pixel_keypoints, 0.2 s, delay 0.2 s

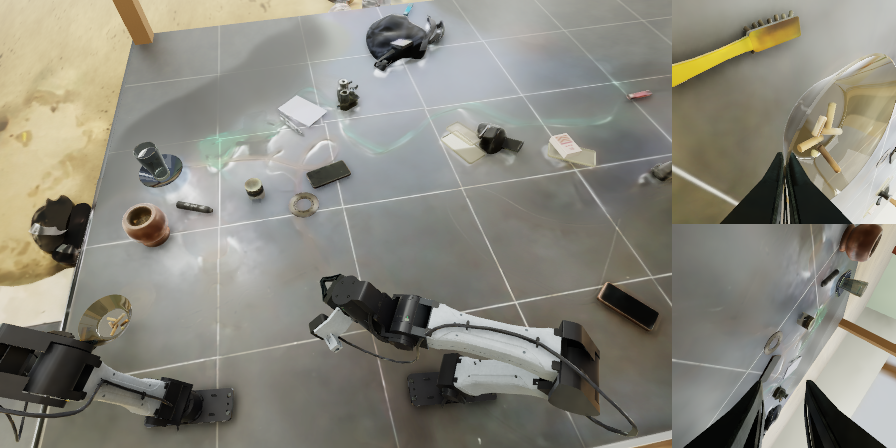R -14 138 798, -52 -20 83, -65 -53 -54, 30. L -599 295 876, 22 1 98, 13 -99 -2, 4. Camera 1047, -2 -54 -84

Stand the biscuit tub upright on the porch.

R525623500502600502485583498 L229705534274674530273683530
